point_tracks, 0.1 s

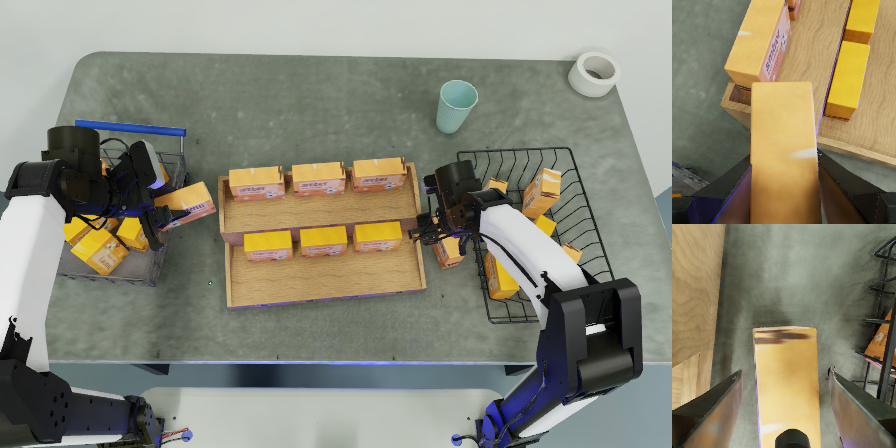R 219 9 916, 4 13 99, 97 -22 -1, 51. L -260 -33 764, 50 4 87, 40 87 -27, 33. Camera 883, 3 -43 -90
0: (459.0, 220.3, 0.797)
1: (428.1, 232.4, 0.916)
2: (462.9, 224.4, 0.915)
10: (114.3, 197.5, 0.659)
11: (185.1, 218.2, 0.756)
12: (175.2, 190.6, 0.771)

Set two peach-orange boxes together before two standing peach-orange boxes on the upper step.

0: (457.7, 220.9, 0.804)
1: (426.9, 232.6, 0.924)
2: (462.0, 224.5, 0.923)
10: (114.3, 197.5, 0.659)
11: (183.8, 214.4, 0.758)
12: (176.6, 194.2, 0.769)
